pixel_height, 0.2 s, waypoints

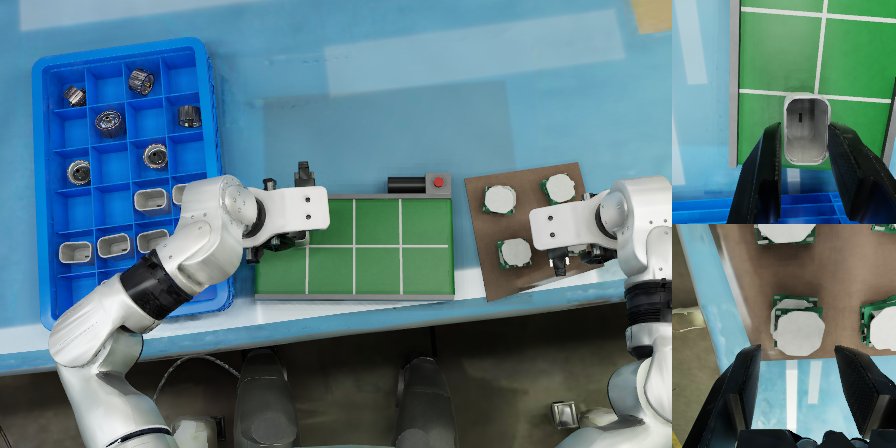R 291 811 141, 0 100 -1, -10 1 100, 49. L -84 786 146, 33 94 2, 8 -1 -100, 27. Camera 859, -3 98 19, 100 3 0

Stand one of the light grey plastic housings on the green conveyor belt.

R584237048500500500501 L289226103500500499491
